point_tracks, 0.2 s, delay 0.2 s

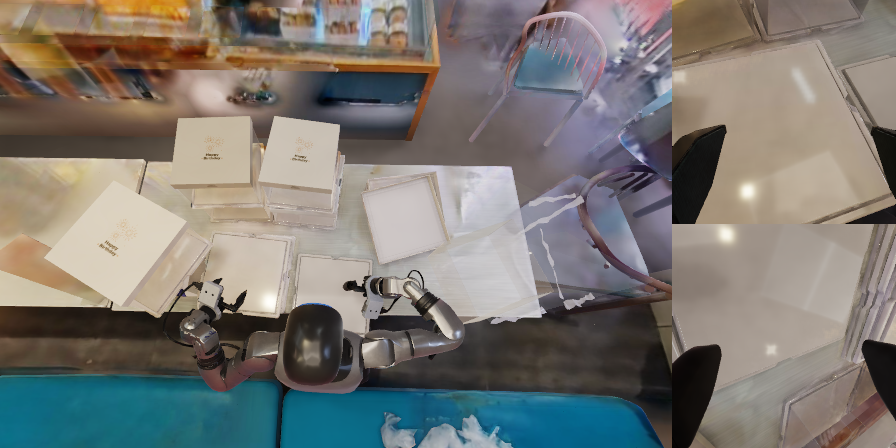R 64 205 1021, -53 22 82, -85 -22 -48, 81. L -305 184 942, 35 -50 79, 91 36 -18, 82. Camera 1150, 1 -35 -94
0: (380.3, 285.8, 0.922)
1: (368.8, 290.2, 1.045)
2: (342.9, 286.3, 0.996)
10: (204.3, 316.7, 0.847)
11: (247.0, 293.9, 0.933)
12: (217.3, 280.0, 0.951)

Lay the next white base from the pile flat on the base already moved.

0: (375.9, 286.4, 0.916)
1: (366.2, 293.0, 1.037)
2: (339.2, 287.6, 0.992)
